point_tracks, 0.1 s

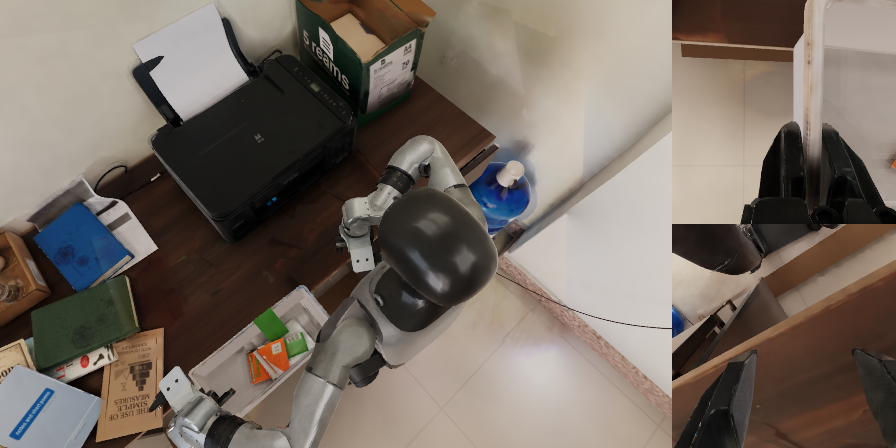R 42 58 890, 1 43 90, -98 18 -8, 56. L -254 354 758, -10 15 98, 73 -66 18, 7. Camera 896, 0 -42 -91
0: (355.5, 226.6, 0.782)
1: (368.9, 245.1, 0.893)
2: (338.0, 250.9, 0.887)
10: (196.1, 418.6, 0.640)
11: (216.9, 392.4, 0.760)
12: (206.6, 402.2, 0.756)

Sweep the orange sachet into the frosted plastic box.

0: (355.6, 226.5, 0.782)
1: (369.0, 245.1, 0.893)
2: (338.0, 250.9, 0.888)
10: (188.1, 413.6, 0.637)
11: (207.1, 388.4, 0.757)
12: (199.4, 395.9, 0.753)
